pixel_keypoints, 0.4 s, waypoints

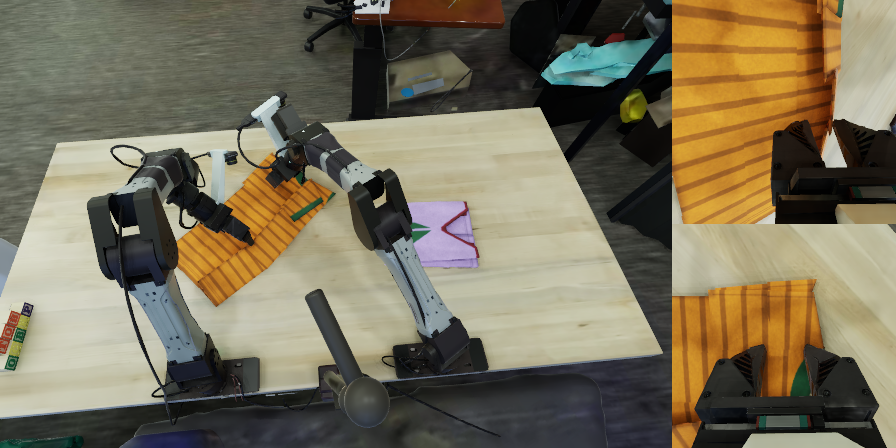R -146 -139 1034, -38 15 91, 64 -68 37, 47. L -224 32 903, 59 53 61, 63 18 -76, 28. Camera 851, -1 -48 -87

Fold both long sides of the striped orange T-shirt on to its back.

R464392428443428433462402439 L357472462406510461396503472
